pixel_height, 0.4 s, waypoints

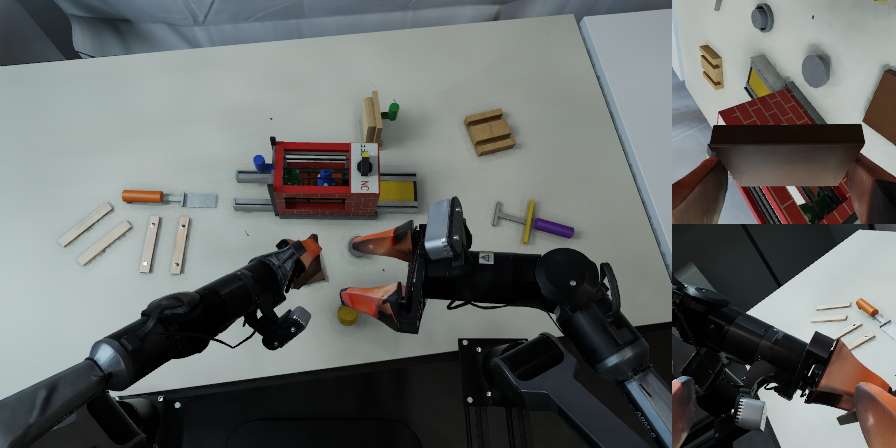R 42 561 141, -95 29 13, 27 51 82, 82. L -39 714 190, 59 62 52, -56 78 -29, 64. Camera 869, 2 94 33, 100 -2 0

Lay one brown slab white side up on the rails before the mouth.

R360266310500501501500 L302261215486488442489
